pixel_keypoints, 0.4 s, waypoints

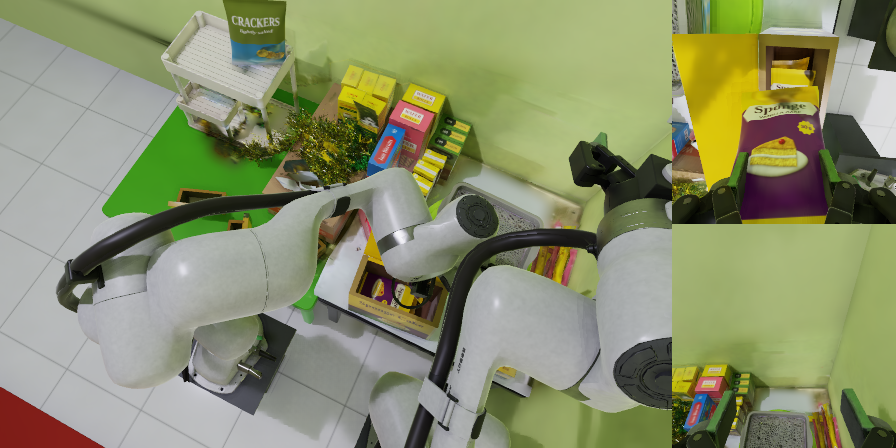R 379 -90 577, 39 -59 70, 90 40 -16, 91. L 176 101 982, -8 33 94, -29 90 -34, 65. Camera 1239, 0 -39 -92

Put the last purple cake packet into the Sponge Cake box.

R805475500754370500842419500 L586550502565598501576549500
